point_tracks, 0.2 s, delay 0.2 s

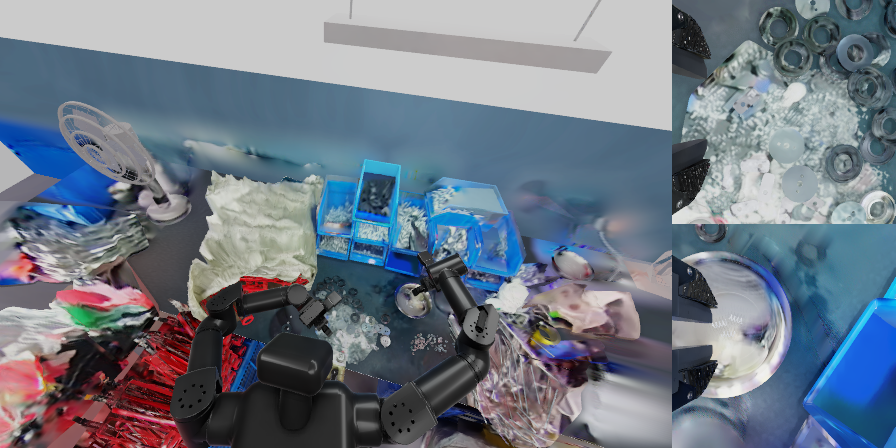R 394 320 1197, -10 50 86, 94 -23 25, 21. L -63 462 1152, 11 54 84, 67 58 -46, 55. Camera 1234, 3 -66 -75
0: (430.1, 284.3, 1.094)
1: (415.7, 293.0, 1.192)
2: (423.1, 290.5, 1.202)
10: (317.8, 319.7, 1.052)
11: (327.6, 332.0, 1.135)
12: (316.9, 319.4, 1.169)

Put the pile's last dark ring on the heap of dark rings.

0: (430.1, 284.2, 1.094)
1: (415.7, 293.0, 1.192)
2: (423.2, 290.5, 1.202)
10: (289.5, 316.2, 1.053)
11: (298.9, 331.3, 1.130)
12: (287.7, 319.7, 1.162)
